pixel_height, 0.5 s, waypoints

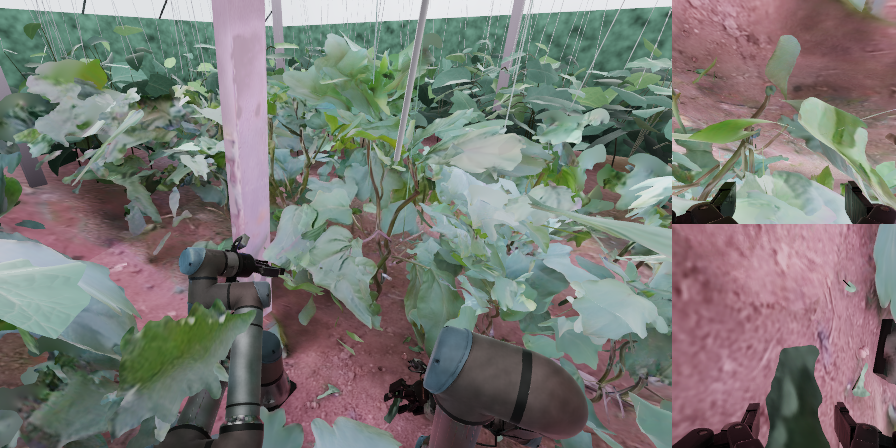R 184 1017 725, -68 70 21, -69 -71 14, 63. L -206 659 973, 62 48 61, -74 11 66, 88. Camera 1079, 0 45 89, 100 0 0

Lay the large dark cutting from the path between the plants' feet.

R421360067503543488499
